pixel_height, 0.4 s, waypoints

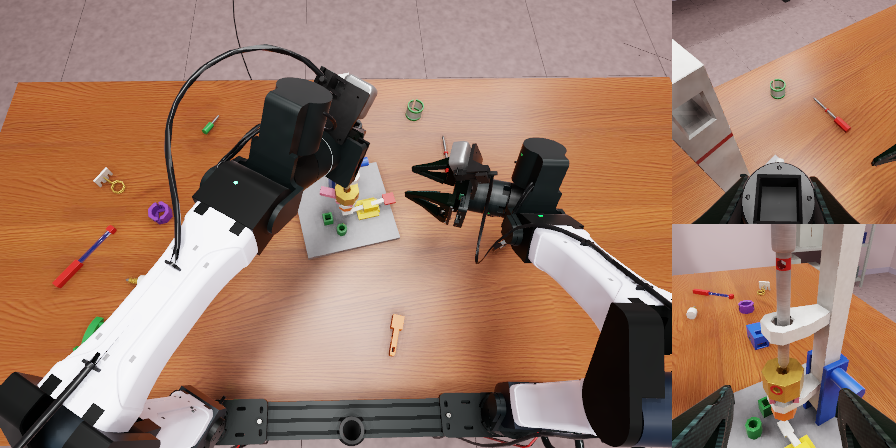R 136 580 309, -94 16 30, 30 2 95, 48. L 26 481 340, 48 53 70, 83 0 -56, 28. Camera 795, 1 93 38, 100 -1 0

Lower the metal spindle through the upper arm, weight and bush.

R416183215500499500501 L351137303500500500472
